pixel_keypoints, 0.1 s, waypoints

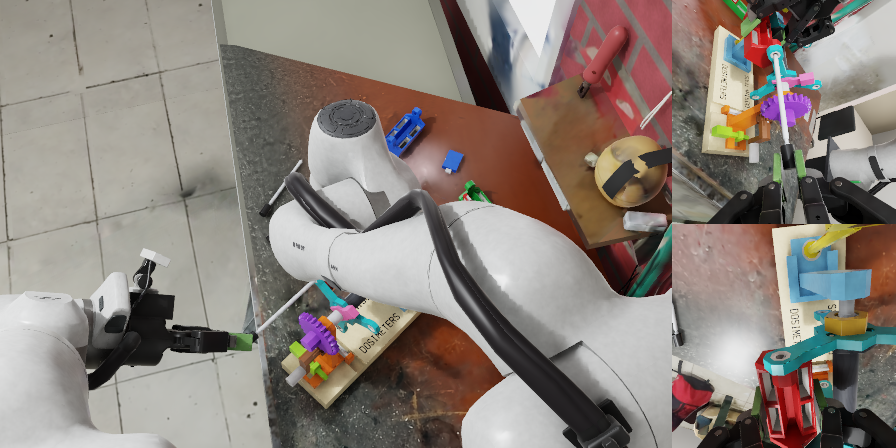R 7 61 1181, -2 53 85, 73 59 -36, 45. L -131 163 1082, 89 11 44, 45 -6 -89, 13. Camera 1208, 0 -51 -86

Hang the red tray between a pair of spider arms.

R506497500499552494511567507 L327659503413668509408667498
